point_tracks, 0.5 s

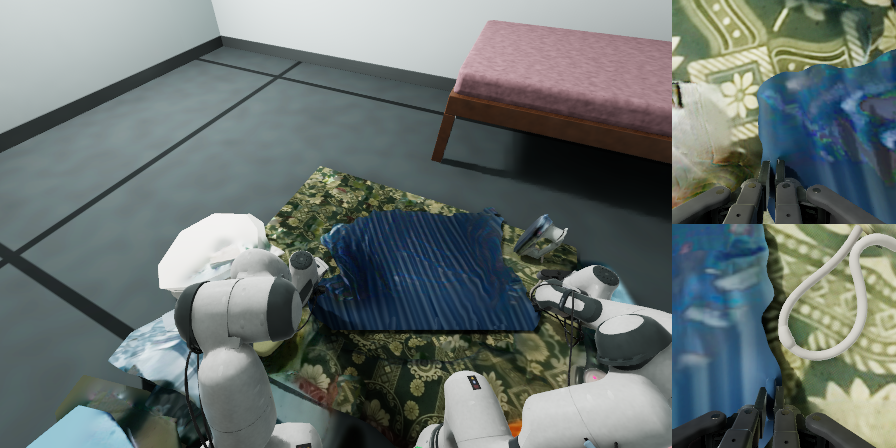R 785 329 1159, 3 52 86, 100 6 -7, 10. L -104 289 1202, 0 51 86, 100 -3 2, 9. Camera 1128, -1 -66 -75
0: (557.5, 299.6, 1.057)
1: (534.7, 308.6, 1.160)
2: (542.9, 309.2, 1.158)
10: (307.6, 286.1, 1.099)
11: (313.6, 296.0, 1.203)
12: (306.4, 296.2, 1.202)

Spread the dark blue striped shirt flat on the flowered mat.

0: (558.2, 298.0, 1.054)
1: (536.9, 308.0, 1.156)
2: (542.3, 308.4, 1.154)
10: (307.4, 284.5, 1.098)
11: (312.4, 295.3, 1.200)
12: (307.3, 295.4, 1.200)
